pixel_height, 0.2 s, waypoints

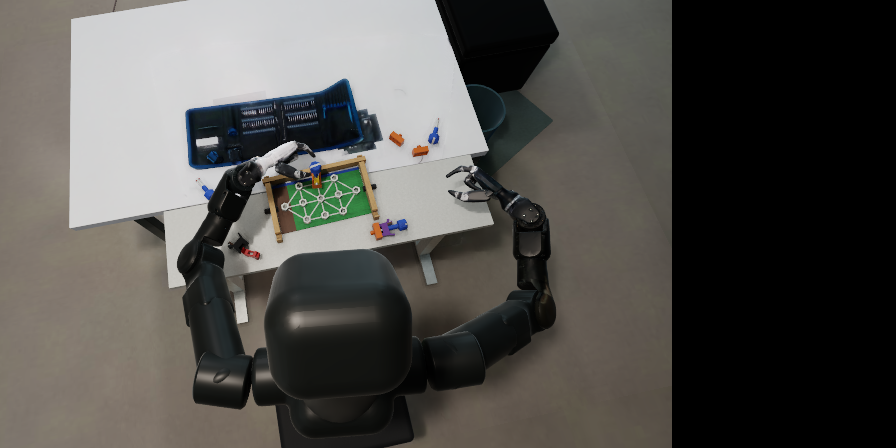R 301 999 441, -98 20 -1, -5 -16 99, 35, tips -33 85 168, -36 142 179, -33 94 115, -52 95 113, -70 99 108. L -82 1023 511, 84 52 -16, 20 -2 98, 50, tips 3 83 165, 5 153 179, 14 99 112, 32 102 111, 50 107 111. Camera 1151, -1 95 31, 100 1 0

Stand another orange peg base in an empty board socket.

R448178169506498487506t500501500i500500500 L302163148500498499507t500501500i500500500
